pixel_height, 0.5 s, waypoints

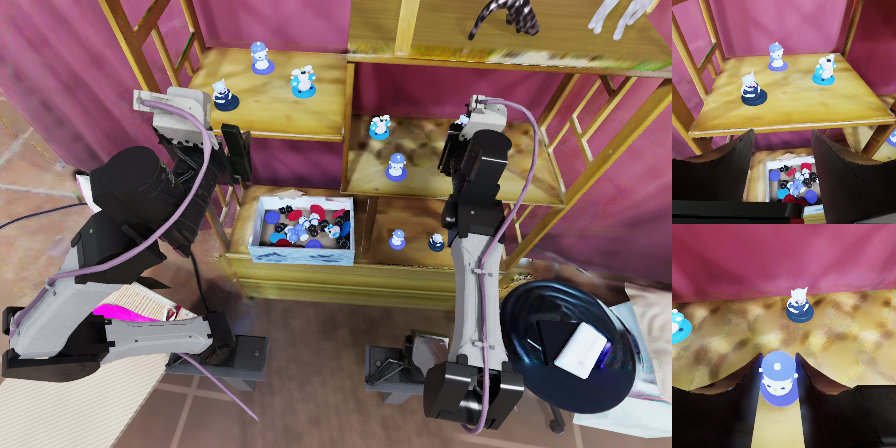R 254 536 540, 14 14 98, 99 0 -15, 31. L -161 395 419, 16 -8 98, 99 1 -16, 58. Camera 900, 1 84 54, 100 -1 0

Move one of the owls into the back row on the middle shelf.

R494141361499482501483 L227133505500500500501
